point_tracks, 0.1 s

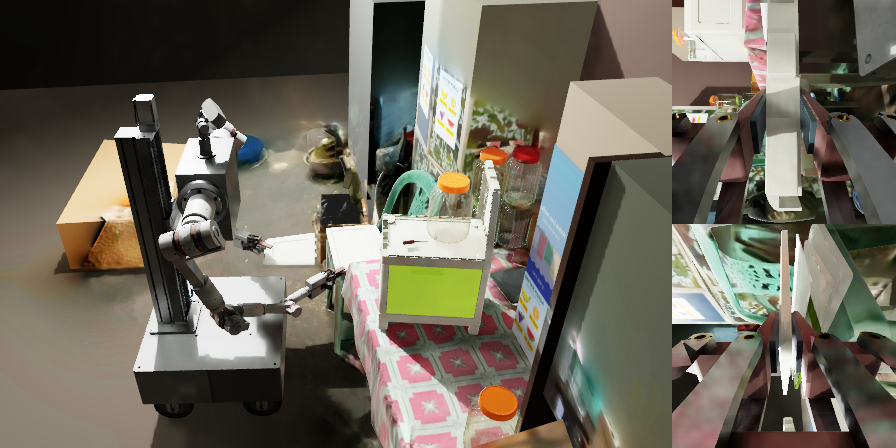R 23 203 2562, 73 -38 57, 0 83 56, 10. L -305 115 2705, 88 28 -39, -1 83 56, 24. Base. Head 20 52. Camera 1467, 0 -83 -56
0: (320.8, 283.0, 2.494)
1: (341.4, 268.2, 2.554)
2: (341.4, 273.6, 2.571)
10: (247.7, 241.5, 2.751)
11: (269.5, 252.9, 2.717)
12: (269.0, 245.3, 2.693)
base: (0.000, 0.000, 0.000)
head: (0.350, 0.901)

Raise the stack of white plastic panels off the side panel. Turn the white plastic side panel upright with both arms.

0: (318.9, 285.5, 2.498)
1: (339.6, 271.7, 2.561)
2: (339.5, 275.3, 2.572)
10: (247.7, 241.5, 2.751)
11: (269.4, 250.9, 2.710)
12: (269.2, 247.4, 2.699)
head: (0.349, 0.900)
